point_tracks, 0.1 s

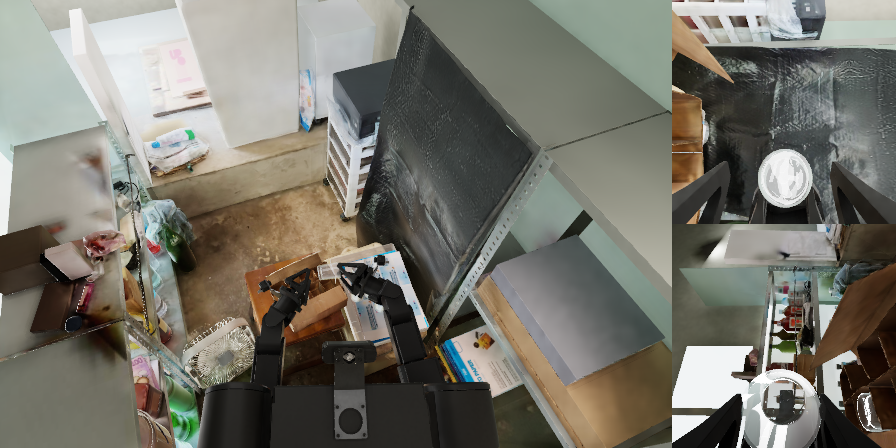R 15 139 1249, -87 -42 26, -1 54 84, 49. L -87 159 1238, 51 -71 49, 3 -55 -83, 66. Camera 1289, 2 -55 -84
0: (376.5, 288.6, 1.218)
1: (341.2, 264.9, 1.220)
2: (340.7, 275.2, 1.278)
10: (283.8, 309.7, 1.179)
11: (306.3, 270.5, 1.202)
12: (307.2, 283.4, 1.273)

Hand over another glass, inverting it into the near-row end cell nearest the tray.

0: (376.5, 288.6, 1.218)
1: (341.1, 265.7, 1.225)
2: (340.7, 274.4, 1.273)
10: (287.7, 308.8, 1.179)
11: (310.2, 269.6, 1.201)
12: (310.7, 282.5, 1.274)
